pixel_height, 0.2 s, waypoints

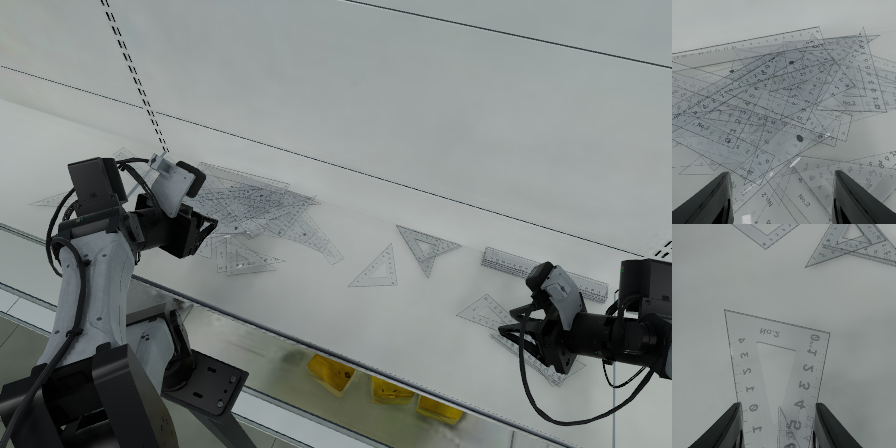R 270 658 282, -65 64 42, 63 13 77, 36. L -224 620 450, 38 65 66, 87 -1 -50, 50. Camera 725, 0 82 58, 100 0 0

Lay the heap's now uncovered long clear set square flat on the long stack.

R531324084515493500496 L198217106500500500501
